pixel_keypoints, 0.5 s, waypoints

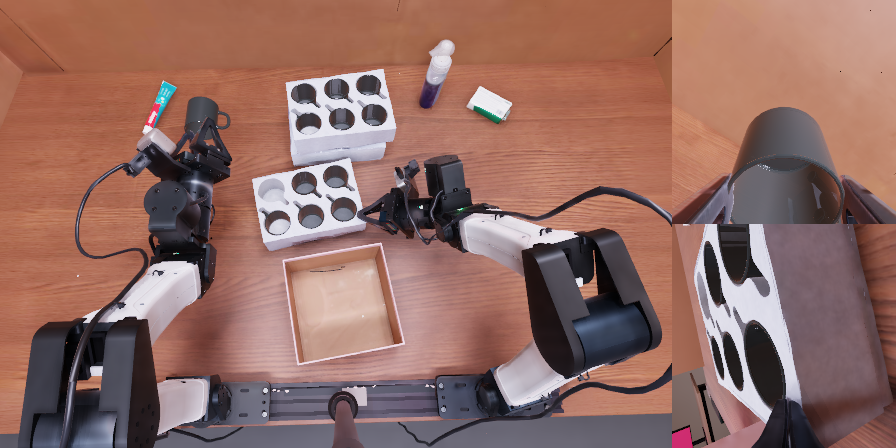R 58 -18 780, -83 1 55, 51 37 77, 0. L -231 -155 666, -3 -93 36, 80 -24 -55, 51. Camera 795, 0 -33 -94

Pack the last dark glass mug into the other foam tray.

R585490507527489510532494510 L366459464397376535372395509
